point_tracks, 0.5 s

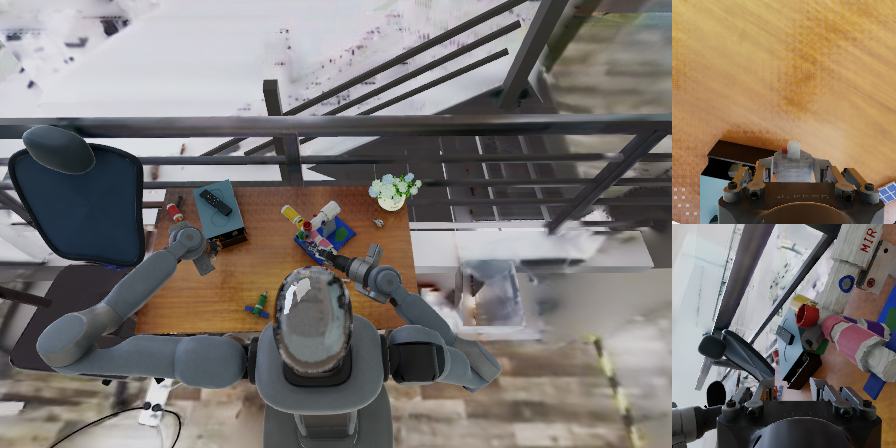R -92 80 1273, -79 -29 54, 42 39 82, 39. L -436 104 1376, -9 17 98, -86 48 -16, 42. Camera 1370, 0 -48 -88
0: (337.2, 261.1, 1.209)
1: (303.4, 245.5, 1.249)
2: (312.0, 251.6, 1.297)
10: (203.2, 250.2, 1.258)
11: (203.6, 258.2, 1.371)
12: (219.7, 249.4, 1.381)

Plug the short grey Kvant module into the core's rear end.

0: (344.4, 260.2, 1.205)
1: (309.4, 246.2, 1.244)
2: (319.0, 249.2, 1.293)
10: (215.0, 240.8, 1.234)
11: (222.1, 243.8, 1.352)
12: (227.5, 241.4, 1.354)
